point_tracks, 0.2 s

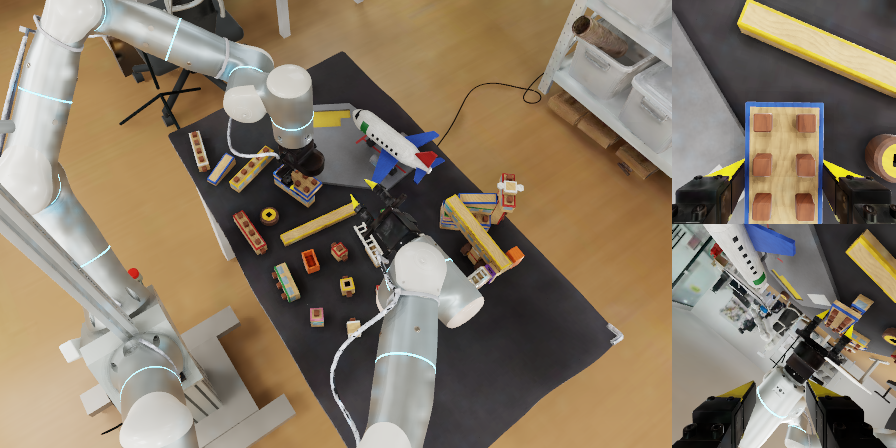R 61 -81 1252, -56 -72 42, -63 69 34, 46. L -106 -128 1467, 0 49 87, -64 67 -38, 63. Camera 1260, 0 -50 -87
0: (392.3, 226.4, 1.202)
1: (370.7, 179.9, 1.241)
2: (352.6, 199.8, 1.263)
10: (295.2, 151.5, 1.363)
11: (287.9, 187.7, 1.451)
12: (307.8, 168.6, 1.483)

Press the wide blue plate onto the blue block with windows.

0: (392.3, 226.4, 1.202)
1: (371.0, 179.8, 1.241)
2: (352.6, 200.0, 1.263)
10: (293.9, 154.1, 1.371)
11: (291.0, 185.2, 1.466)
12: (301.2, 175.4, 1.483)
